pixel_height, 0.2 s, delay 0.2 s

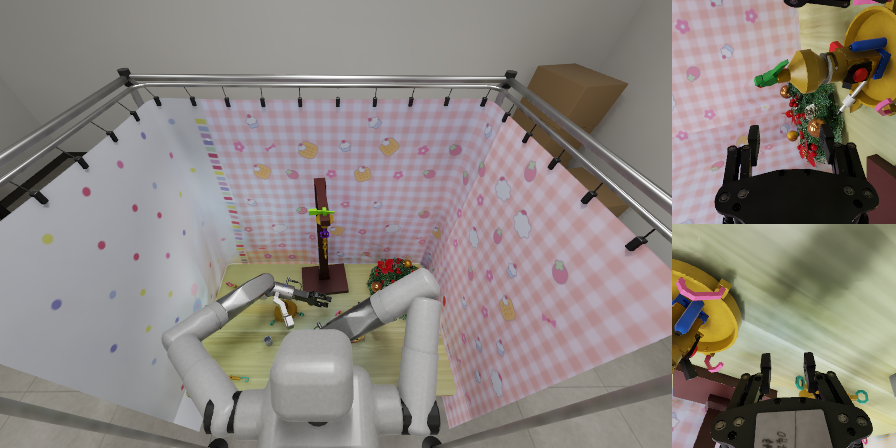R -28 1071 388, -5 95 31, -83 13 -55, 30. L -32 988 510, 96 24 -13, -22 97 10, 55. Camera 1173, 1 72 69, 100 -1 0

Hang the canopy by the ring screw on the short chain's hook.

R327341102500500500501 L323300190468485505501
